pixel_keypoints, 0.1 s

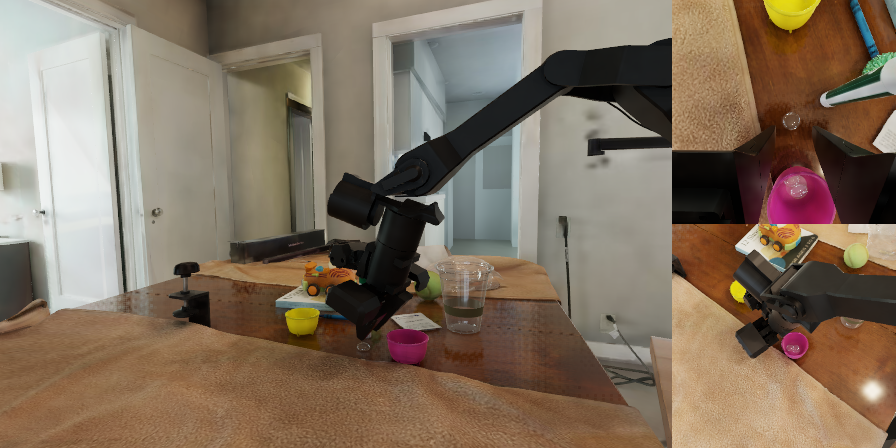R 51 155 560, -23 91 35, 63 -14 76, 33. Camera 239, -3 -100 -8

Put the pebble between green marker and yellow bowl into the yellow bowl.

R554553503523666506541648500
